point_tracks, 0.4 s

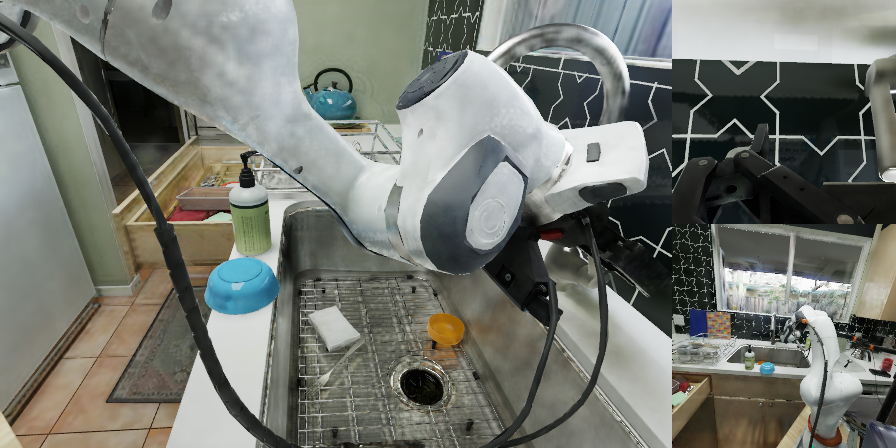R 342 52 440, 77 50 40, -15 -46 88, 89. Camera 369, 2 -89 -46
0: (568.7, 216.0, 0.392)
1: (662.0, 295.5, 0.392)
2: (585.7, 244.2, 0.488)

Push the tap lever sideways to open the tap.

0: (579.3, 222.6, 0.380)
1: (675.1, 303.7, 0.382)
2: (593.5, 249.8, 0.477)
